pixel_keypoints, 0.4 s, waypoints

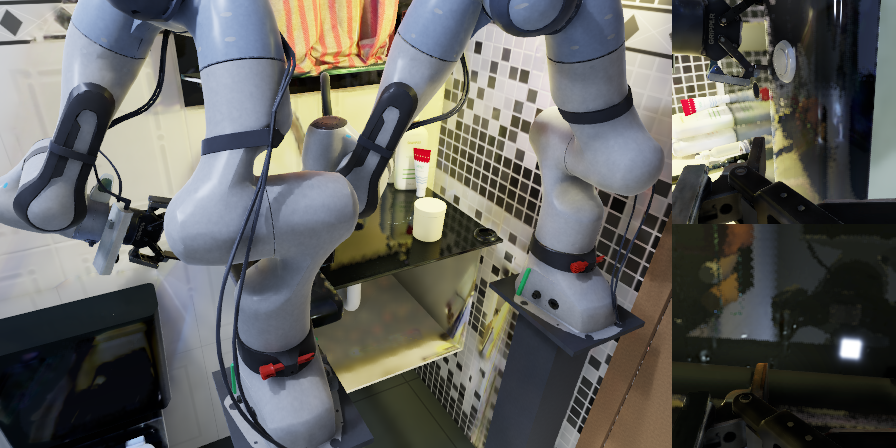R -59 80 1103, -13 79 60, 45 59 -67, 88. L -308 32 1010, 80 22 56, -43 86 28, 88. Camera 836, 0 -86 -51

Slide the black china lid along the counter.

R473493490460532493478578492 L297504500347554500364490500
